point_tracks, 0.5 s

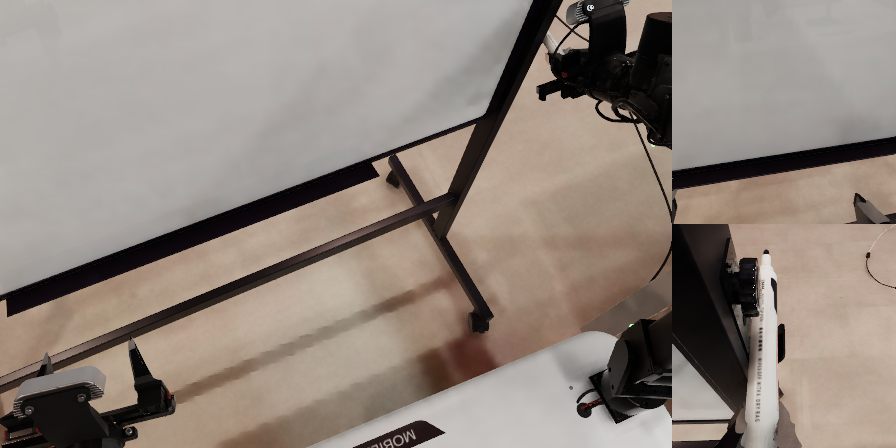R 318 -238 819, -34 -49 80, 92 -36 17, 14. L -272 149 633, -26 -77 58, 96 -22 15, 88. Camera 763, -1 -41 -91
0: (620.0, 82.8, 0.723)
1: (548.0, 61.7, 0.816)
2: (568.6, 54.3, 0.822)
10: (93.0, 469.4, 0.564)
11: (140.3, 346.7, 0.641)
12: (40.0, 371.2, 0.625)

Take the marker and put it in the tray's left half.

0: (660.7, 120.3, 0.687)
1: (585.0, 91.7, 0.781)
2: (597.3, 87.0, 0.784)
10: (116.6, 445.9, 0.554)
11: (161.8, 325.2, 0.630)
12: (77.9, 354.4, 0.634)
